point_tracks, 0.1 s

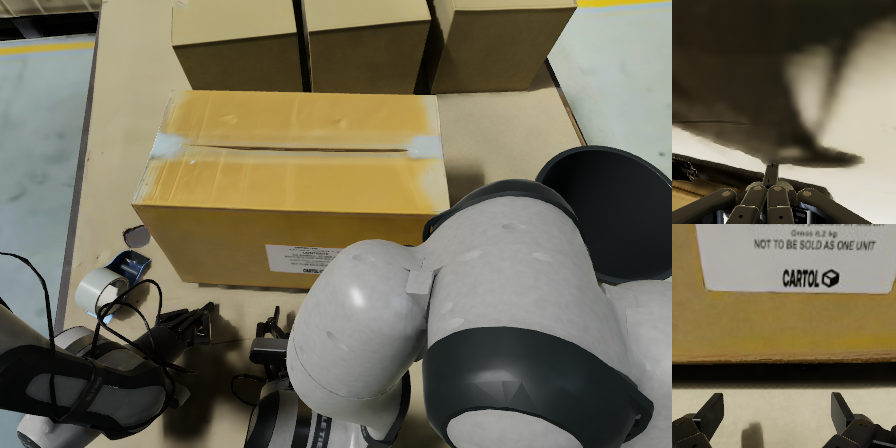R -70 171 831, 6 -63 77, 100 6 -3, 89. L -261 173 852, 40 -36 84, -91 -19 36, 0. Camera 864, 0 -41 -91
0: (292.6, 363.0, 0.738)
1: (274.0, 307.8, 0.832)
2: (328.2, 311.4, 0.829)
10: (164.6, 344.2, 0.751)
11: (204.6, 307.5, 0.855)
12: (212.5, 310.0, 0.848)

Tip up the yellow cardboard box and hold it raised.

0: (292.7, 363.1, 0.738)
1: (274.1, 308.0, 0.833)
2: (328.2, 311.5, 0.829)
10: (163.5, 342.9, 0.746)
11: (203.6, 305.9, 0.850)
12: (211.6, 308.4, 0.843)
